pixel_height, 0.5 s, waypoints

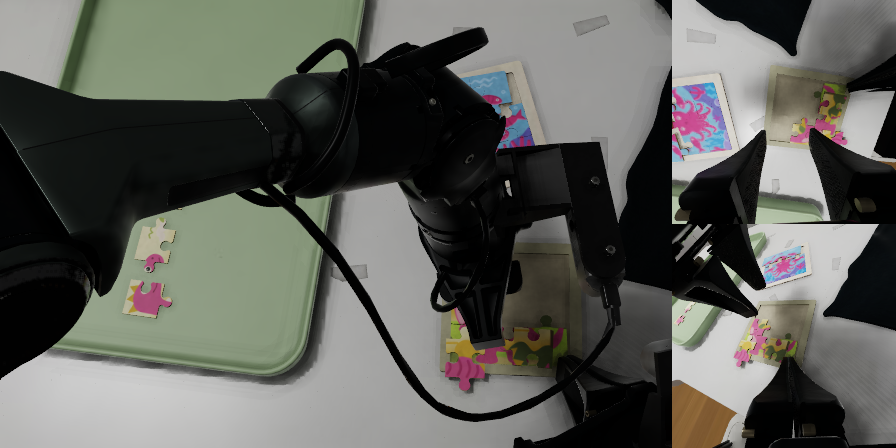R 78 694 149, -42 59 69, 90 36 24, 0. L 21 664 229, 15 99 0, 9 -2 -100, 45. Camera 709, -13 92 37, 99 14 0

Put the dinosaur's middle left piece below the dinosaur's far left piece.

R573377013498500498500 L499286033503518495501
